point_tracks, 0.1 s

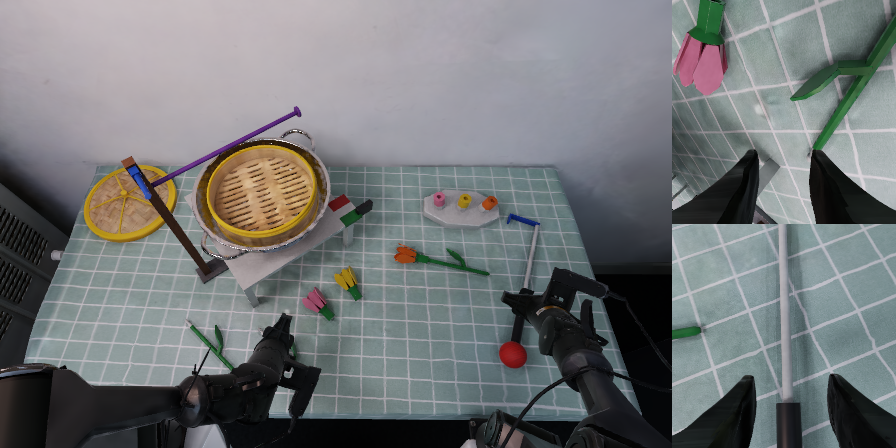R 397 155 798, 26 -5 97, 91 35 -22, 37. L -110 223 759, 0 -3 100, -38 92 3, 27. Camera 849, 0 -50 -87
0: (550.3, 318.3, 0.682)
1: (520.0, 295.8, 0.804)
2: (549.2, 307.1, 0.791)
10: (267.3, 365.8, 0.639)
11: (273.4, 352.6, 0.760)
12: (282.7, 330.0, 0.758)

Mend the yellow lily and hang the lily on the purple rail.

0: (538.4, 311.1, 0.685)
1: (505.7, 290.6, 0.808)
2: (535.1, 299.6, 0.798)
10: (277.2, 365.6, 0.635)
11: (280.2, 360.5, 0.753)
12: (292.4, 338.2, 0.757)
